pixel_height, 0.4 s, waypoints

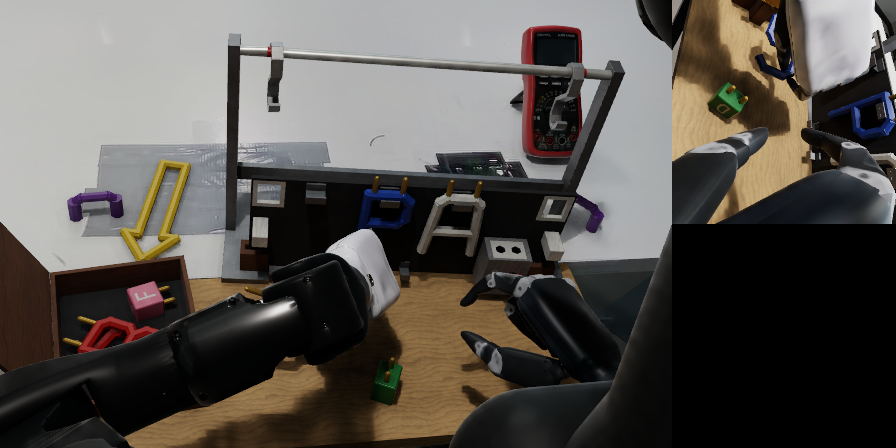R 188 602 498, -79 50 36, -9 -67 73, 24, tips -6 89 168, -6 137 177, -16 96 119, -34 97 119, -51 98 109. L 68 668 548, -34 87 35, 75 2 66, 10, tips -13 100 168, -14 139 175, 1 103 122, 22 107 121, 38 110 118. Camera 719, 7 70 71, 99 -10 0

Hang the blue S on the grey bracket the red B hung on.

R466319117500500500505t500501500i500499500 L332305067528540541490i500500500
